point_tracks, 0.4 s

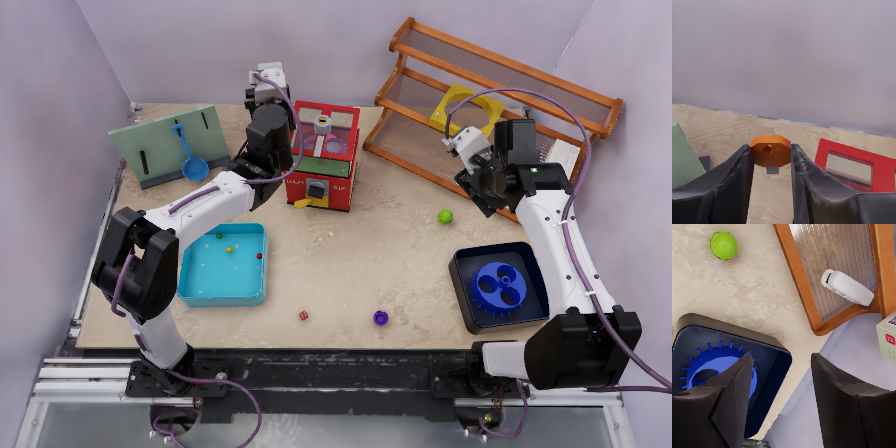R 314 -60 890, 3 -10 99, 75 -66 -9, 44. L -135 -256 899, -17 -86 49, 99 -15 7, 28. Camera 963, 2 -48 -88
0: (513.6, 196.5, 0.771)
1: (479.0, 204.8, 0.893)
2: (503.8, 183.7, 0.888)
10: (275.9, 143.9, 0.841)
11: (281.4, 97.3, 0.901)
12: (258.2, 100.3, 0.898)

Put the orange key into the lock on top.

0: (513.7, 196.4, 0.771)
1: (478.8, 204.8, 0.893)
2: (504.0, 183.4, 0.887)
10: (309.2, 141.8, 0.823)
11: (324.5, 95.0, 0.878)
12: (314.6, 94.0, 0.879)
